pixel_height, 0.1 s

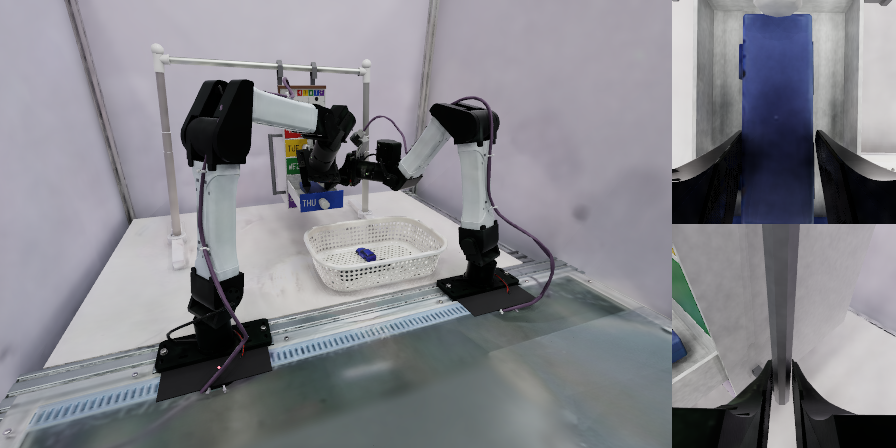R -6 273 1005, -90 -3 44, 44 -1 90, 12. L -57 266 853, -26 63 73, 94 -1 34, 52. Camera 456, 0 40 91, 100 0 0

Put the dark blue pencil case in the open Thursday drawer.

R334176183500500500488 L316190183505502502460
